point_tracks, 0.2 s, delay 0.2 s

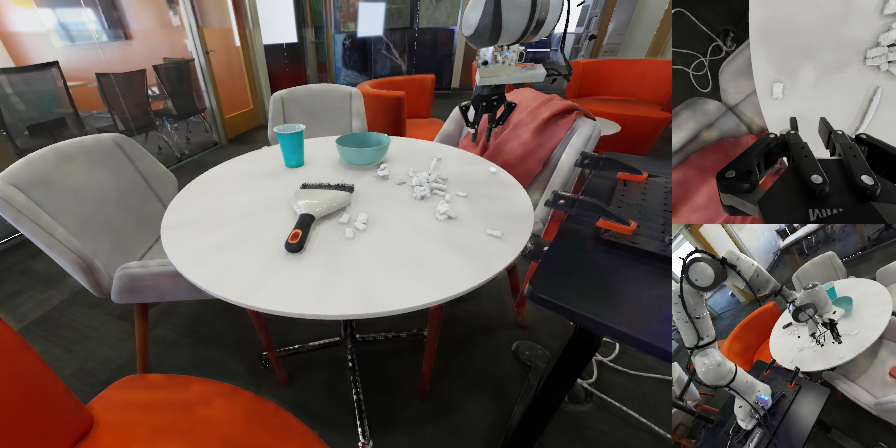R 393 -234 807, 8 85 52, -99 1 14, 30. Camera 347, -6 -84 -54
0: (489.7, 89.2, 0.744)
1: (491.2, 136.9, 0.803)
2: (471.5, 137.8, 0.810)

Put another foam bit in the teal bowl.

0: (509.3, 96.3, 0.733)
1: (508.1, 144.5, 0.792)
2: (487.9, 144.3, 0.802)
